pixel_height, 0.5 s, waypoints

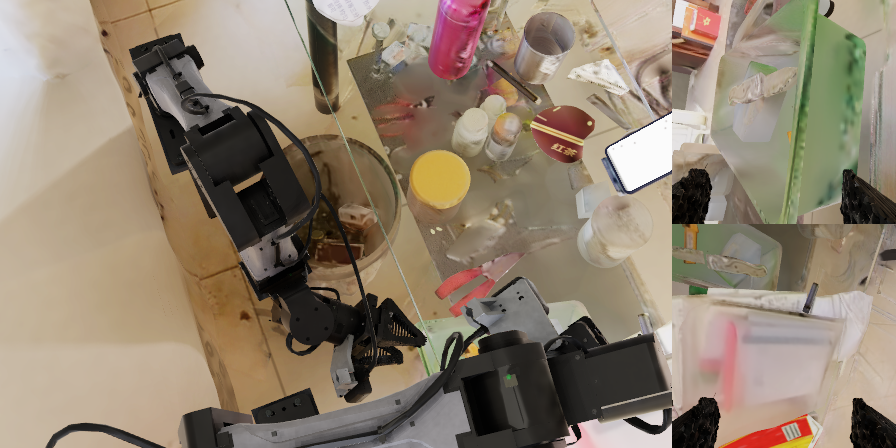R 228 819 133, 39 88 28, 74 -48 47, 62. L 99 1162 219, 89 37 -24, -43 87 -24, 61. Camera 1247, 0 94 33, 100 0 0

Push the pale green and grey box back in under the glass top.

R569369429500500500501 L430382065500512497489
